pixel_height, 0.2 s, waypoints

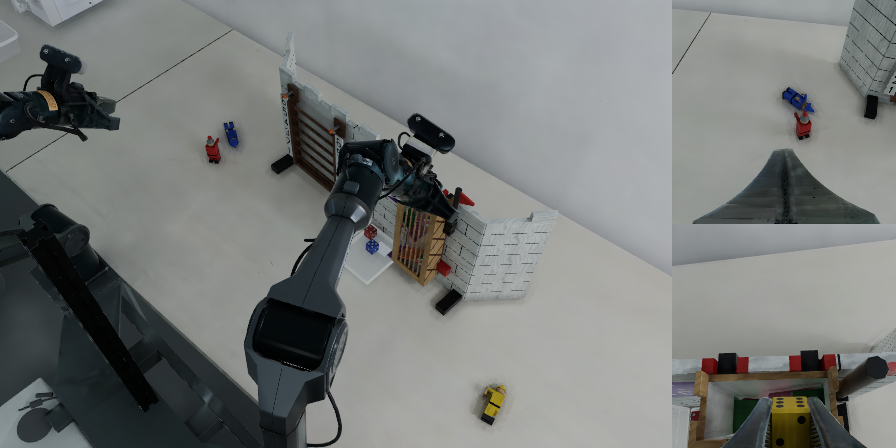R 140 748 634, 47 77 43, 67 0 -74, 19. L -407 721 816, 39 58 72, 88 1 -48, 0. Camera 1010, -1 79 61, 100 1 0

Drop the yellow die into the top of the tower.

R431191258501498498481 L108106289500500500500
